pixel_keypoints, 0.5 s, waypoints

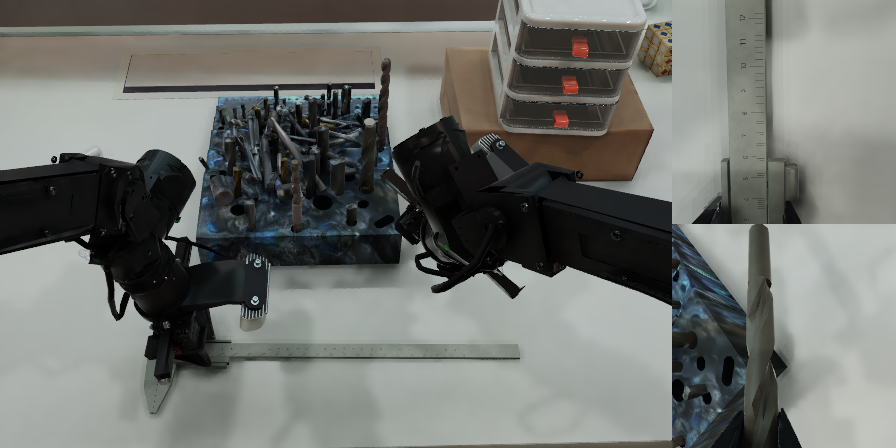R 103 10 799, -5 4 100, 71 70 1, 16. L -141 131 822, 29 64 71, 0 74 -67, 29. Camera 718, 1 -66 -75

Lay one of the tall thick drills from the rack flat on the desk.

R638614533609574528628583528 L318584500367706505371660496
